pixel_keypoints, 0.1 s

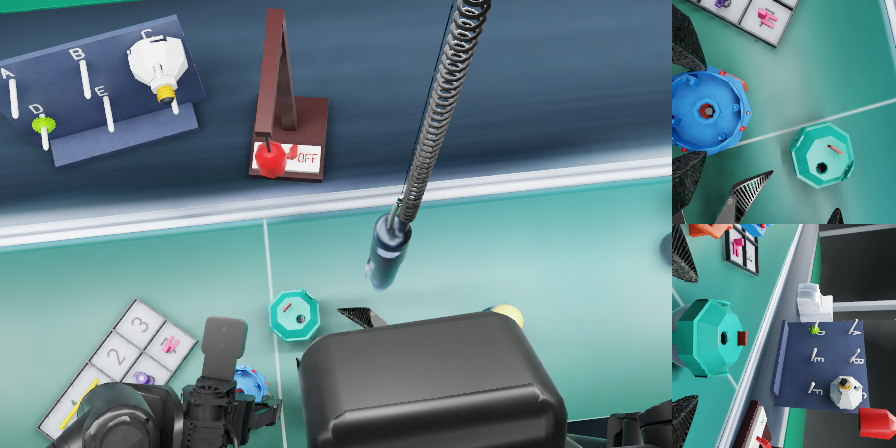R -41 158 1165, -76 -56 34, 64 -74 21, 95. L -139 246 1087, 4 5 100, 99 15 -4, 71. Camera 1217, 0 -29 -96

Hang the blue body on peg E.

R533727500449697500497611500 L387769499426750501373739497
